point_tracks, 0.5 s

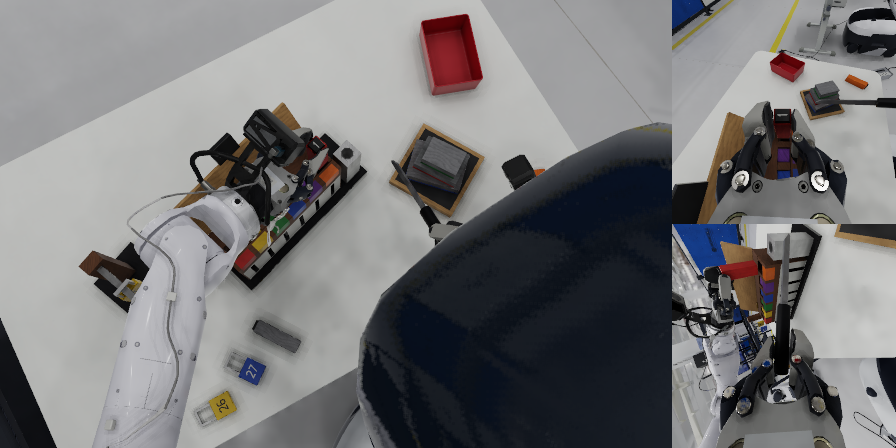R 143 16 849, -80 -21 56, 45 40 80, 18. L -29 -106 848, 64 -61 46, 73 67 -13, 22. Camera 1023, 0 -19 -98
0: (523.3, 256.5, 0.782)
1: (434.6, 230.0, 0.834)
2: (443.3, 240.6, 0.864)
10: (253.5, 198.4, 0.793)
11: (325.9, 157.2, 0.846)
12: (303.7, 137.1, 0.851)

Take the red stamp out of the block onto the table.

0: (518.6, 225.9, 0.727)
1: (431.2, 200.2, 0.796)
2: (434.7, 211.1, 0.809)
10: (253.5, 198.3, 0.793)
11: (319.8, 151.7, 0.847)
12: (309.3, 142.3, 0.850)
